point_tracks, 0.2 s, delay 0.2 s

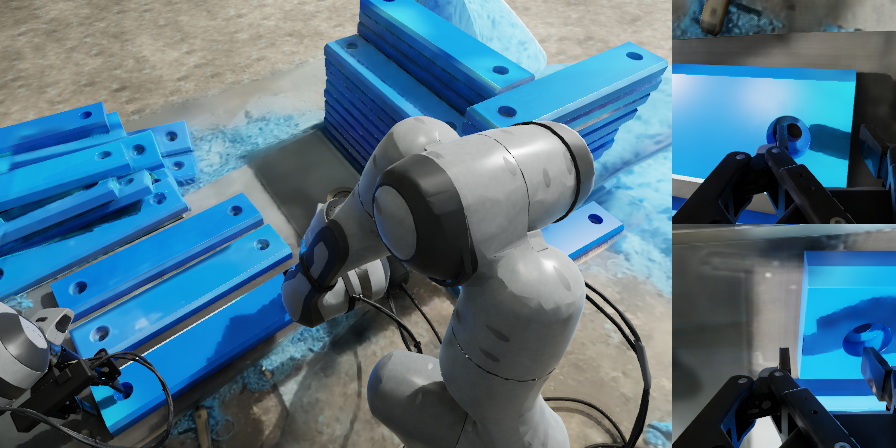R -68 110 1074, -25 37 90, -79 45 -41, 55. L -430 327 893, 31 63 71, -75 62 -22, 55. Camera 939, 0 -65 -76
0: (317.2, 256.7, 0.966)
1: (319.3, 265.1, 1.089)
2: (292.0, 281.6, 1.059)
10: (59.3, 372.8, 0.807)
11: (88.0, 413.5, 0.884)
12: (122.8, 385.2, 0.901)

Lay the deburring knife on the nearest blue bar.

0: (319.2, 235.6, 0.946)
1: (326.4, 251.7, 1.067)
2: (293.4, 270.3, 1.029)
10: (85.8, 374.1, 0.779)
11: (106.9, 415.1, 0.858)
12: (144.7, 389.7, 0.875)
